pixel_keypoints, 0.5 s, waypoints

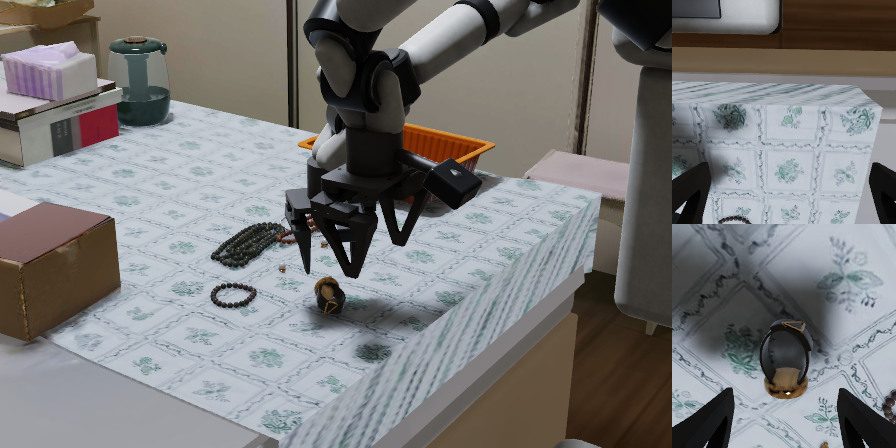R -7 48 1307, 0 92 40, -97 9 -21, 57. L 41 27 1066, 3 92 39, -56 33 -76, 89. Camera 616, 0 -92 -39

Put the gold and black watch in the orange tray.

R494474513525598515464610512 L538374500511567502565514498
